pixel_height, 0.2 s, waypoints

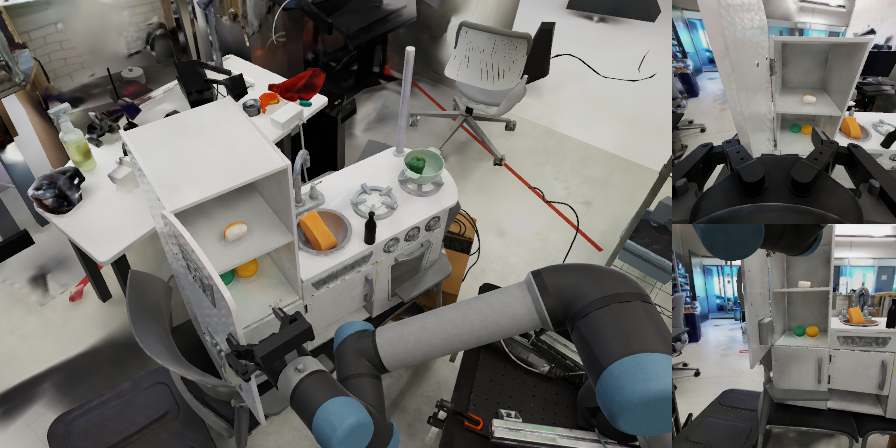R -144 792 483, -56 31 77, 81 -1 59, 85. Camera 1312, 0 74 68, 100 0 0

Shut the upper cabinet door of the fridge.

R262319524500500501499
